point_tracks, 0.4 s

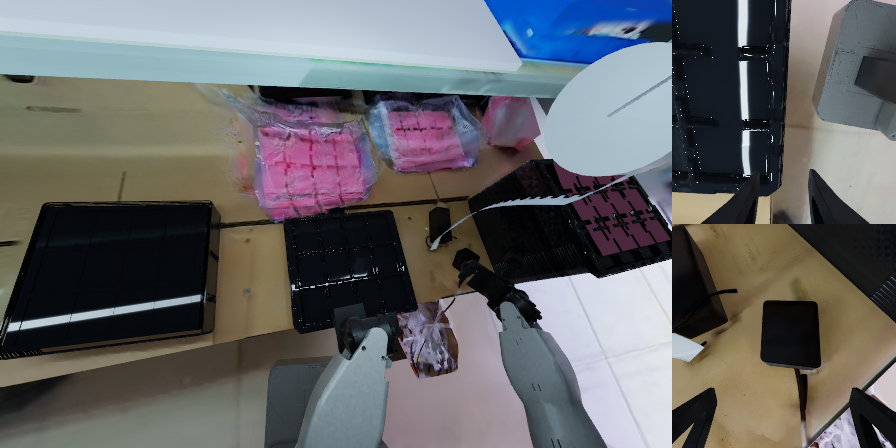R 432 148 727, 16 -22 96, 84 54 -1, 87. L 23 252 571, -14 35 93, 19 93 -32, 32. Base. Camera 739, 19 -36 -91
0: (496.4, 292.1, 0.612)
1: (462.5, 262.9, 0.728)
2: (492.2, 282.1, 0.726)
10: (356.7, 332.9, 0.460)
11: (347.7, 340.9, 0.563)
12: (343.3, 317.6, 0.579)
base: (0.000, 0.000, 0.000)

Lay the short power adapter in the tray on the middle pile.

0: (496.4, 292.1, 0.612)
1: (462.3, 262.7, 0.728)
2: (492.4, 282.2, 0.726)
10: (321.3, 359.6, 0.396)
11: (322.5, 362.1, 0.501)
12: (317.4, 334.8, 0.517)
base: (0.000, 0.000, 0.001)
